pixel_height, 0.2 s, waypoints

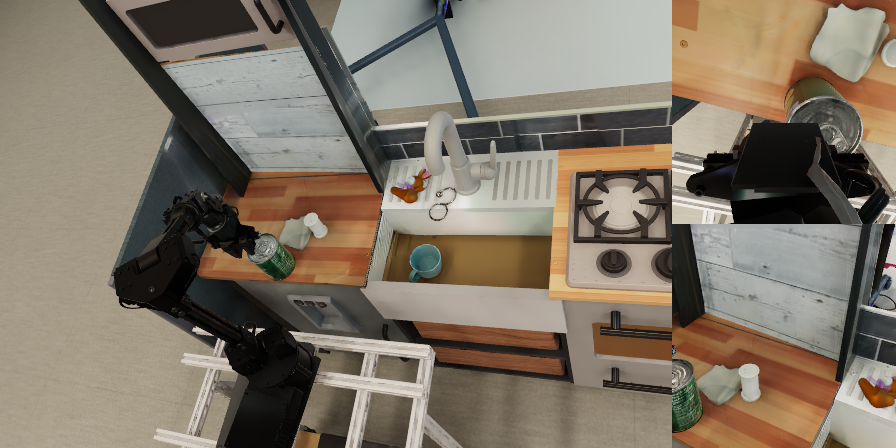R -510 772 542, 0 100 0, 100 0 1, 21. Camera 860, -32 77 55, 92 38 0

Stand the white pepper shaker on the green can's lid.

R244246089502499500501
